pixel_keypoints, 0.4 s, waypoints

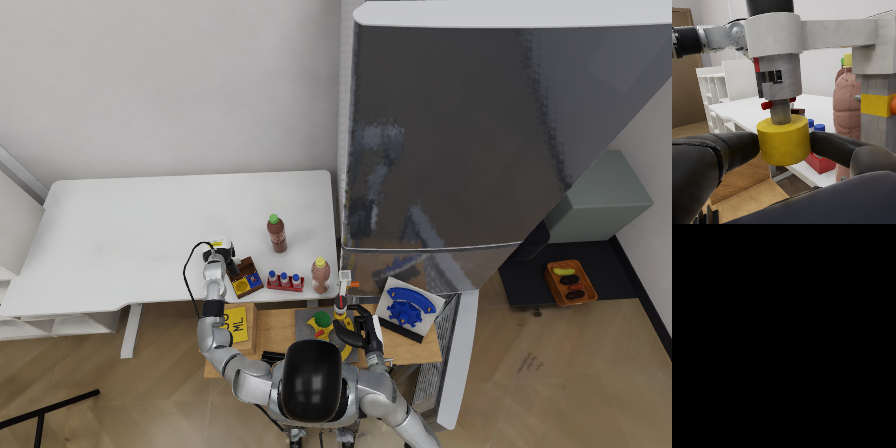R 13 284 1144, -87 -46 19, 48 -68 56, 37, tips -19 96 190, -19 147 197, -18 100 111, -38 101 108, -57 105 101. L -356 135 1285, 23 45 86, -33 -80 51, 52, tips 10 89 194, 11 156 199, 12 102 112, 31 108 109, 50 113 101. Camera 1278, 2 -53 -85

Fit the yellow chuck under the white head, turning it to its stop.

R538665497503638504505630486t500499500i500500500m500500500l500500500 L382537500397543502401573498t500501500l500500500
